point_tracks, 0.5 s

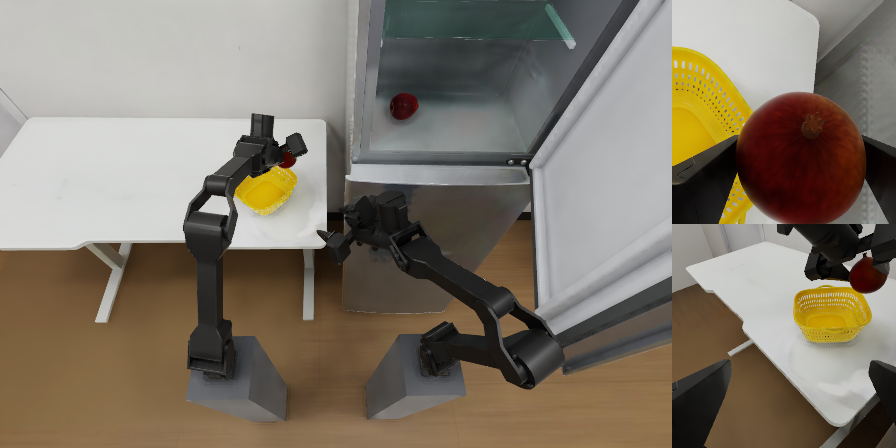R -9 -5 820, -78 -22 59, 58 -60 54, 86. L -159 -206 1047, 21 -18 96, 89 -37 -26, 66. Camera 964, 3 -54 -84
0: (374.6, 233.6, 0.750)
1: (318.9, 235.4, 0.792)
2: (344.8, 209.0, 0.849)
10: (268.4, 156.2, 0.931)
11: (296.0, 150.6, 1.036)
12: (272.1, 162.3, 1.058)

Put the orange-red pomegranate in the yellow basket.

0: (374.6, 233.6, 0.750)
1: (318.8, 235.4, 0.792)
2: (344.9, 208.9, 0.849)
10: (257.9, 152.7, 0.980)
11: (280.2, 158.0, 1.098)
12: (256.1, 159.9, 1.101)
